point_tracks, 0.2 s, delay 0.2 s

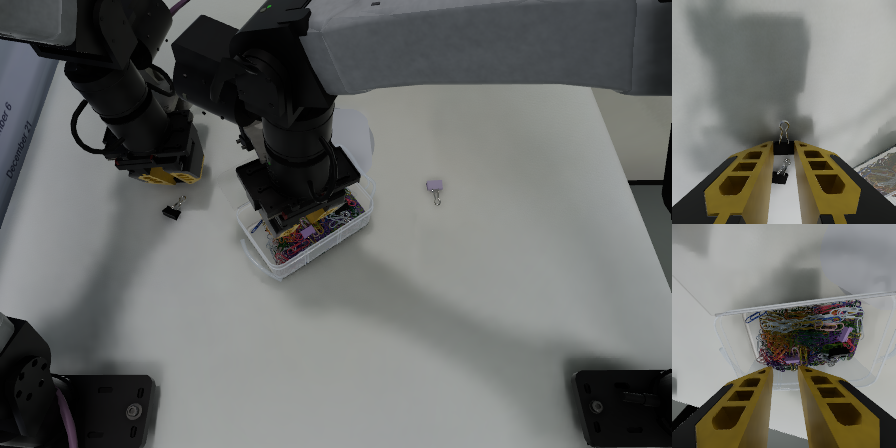R -41 -6 520, -6 49 87, 86 -41 30, 24. L -199 -62 600, 13 47 87, 99 -6 -12, 19. Camera 513, 0 -48 -88
0: (298.3, 150.2, 0.416)
1: (281.4, 226.5, 0.514)
2: (316.4, 210.2, 0.527)
10: (131.3, 111.3, 0.495)
11: (194.3, 174.1, 0.598)
12: (165.3, 176.4, 0.602)

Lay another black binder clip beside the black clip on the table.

0: (299.7, 151.2, 0.415)
1: (284.1, 226.7, 0.514)
2: (319.2, 209.7, 0.527)
10: (131.5, 111.9, 0.497)
11: (192.8, 174.6, 0.599)
12: (167.4, 176.6, 0.604)
